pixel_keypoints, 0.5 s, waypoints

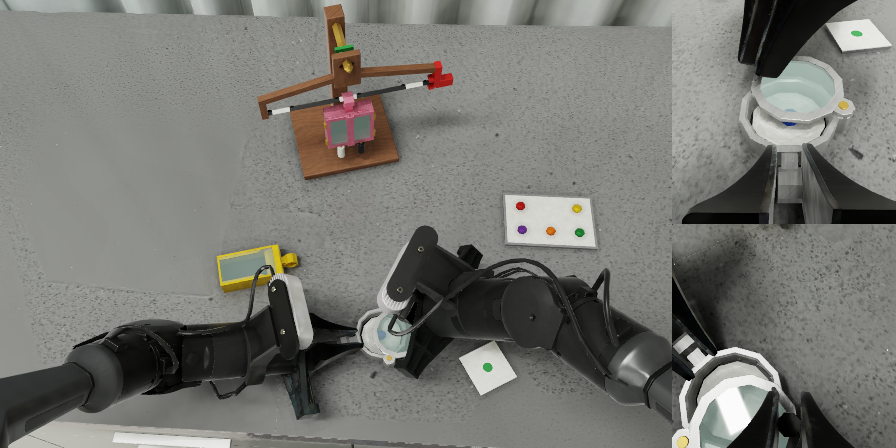R 80 95 709, -47 12 88, 51 -78 38, 10. L 8 134 718, 86 3 51, 25 85 -46, 12. Camera 715, -4 -47 -88

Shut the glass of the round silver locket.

R594627495526641498534619493 L410693505507695513502671505
